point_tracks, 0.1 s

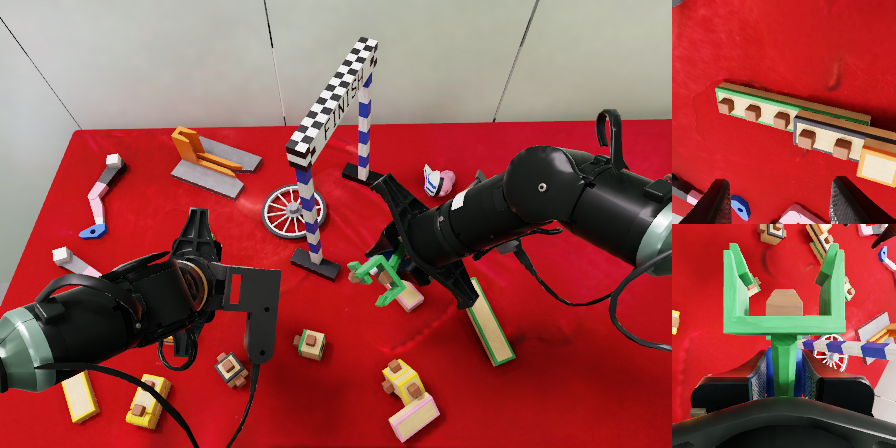R 57 41 553, -54 32 78, -59 -80 -8, 24. L -172 68 596, -18 5 98, -9 99 -7, 43. Camera 693, -4 -52 -85
0: (460.6, 227.3, 0.459)
1: (395.5, 273.8, 0.554)
2: (373.8, 244.2, 0.551)
10: (187.3, 284.7, 0.478)
11: (197.2, 302.3, 0.594)
12: (202.8, 252.6, 0.598)

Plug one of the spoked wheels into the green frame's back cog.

0: (460.7, 227.8, 0.459)
1: (389.8, 266.2, 0.554)
2: (379.9, 252.6, 0.552)
10: (188.5, 284.8, 0.480)
11: (199.2, 303.2, 0.596)
12: (203.2, 254.6, 0.600)
